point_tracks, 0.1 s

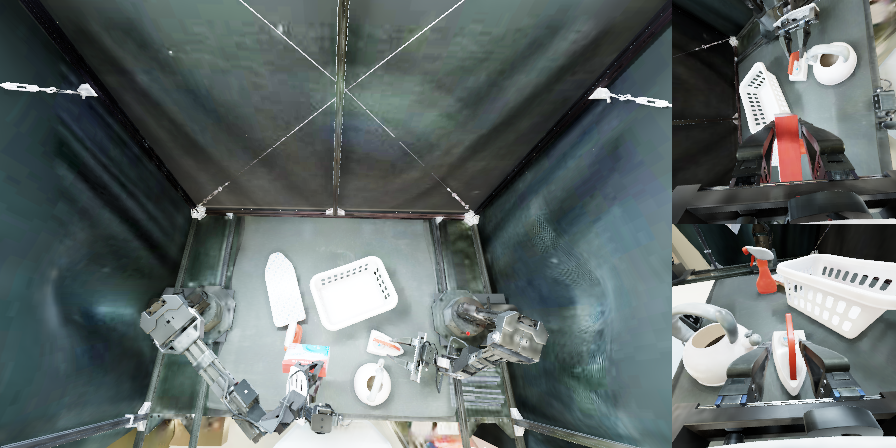R 186 423 1004, -92 -14 37, 30 -84 45, 39. L -43 400 809, 55 -14 82, -6 98 20, 31. Camera 1146, 2 -44 -90
0: (427.2, 359.3, 0.960)
1: (388.8, 357.5, 0.991)
2: (392.6, 339.7, 1.017)
10: (290.7, 397.4, 0.710)
11: (319.9, 378.1, 0.814)
12: (320.8, 361.9, 0.804)

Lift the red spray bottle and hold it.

0: (427.6, 358.2, 0.964)
1: (389.3, 356.6, 0.994)
2: (393.0, 338.7, 1.019)
10: (313.3, 365.4, 0.707)
11: (337.8, 354.5, 0.811)
12: (336.7, 337.4, 0.812)
